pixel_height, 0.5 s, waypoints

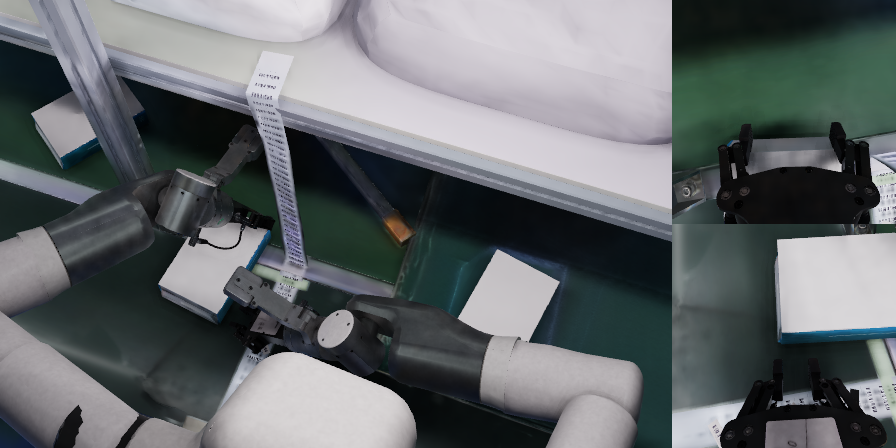R -143 1238 425, -66 66 37, 47 -2 88, 23. L -148 1242 614, 23 89 41, 88 -1 -47, 70. Camera 1279, 0 90 43, 100 0 0

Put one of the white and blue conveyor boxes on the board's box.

R241321041500499500501 L235227036500500500500
